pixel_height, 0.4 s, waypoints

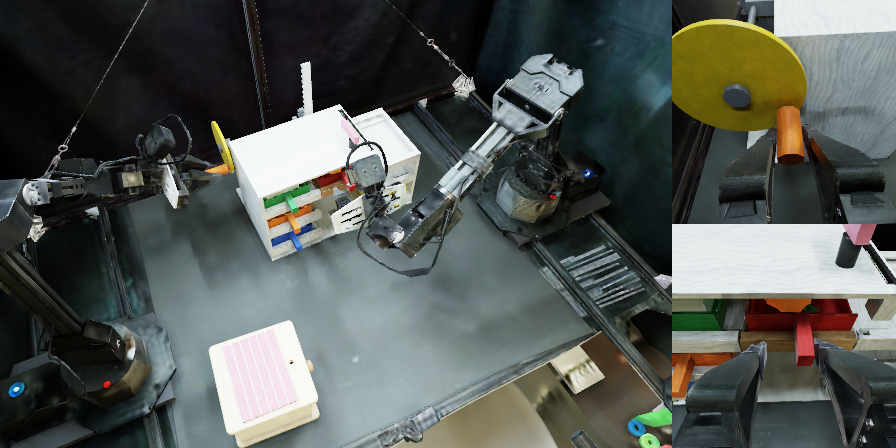R 19 711 615, -42 33 85, 89 -3 45, 36. L -255 734 677, 82 35 45, 48 1 -88, 20. Camera 889, 0 80 59, 100 0 0

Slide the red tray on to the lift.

R344186182500500501499 L215173154500500500493
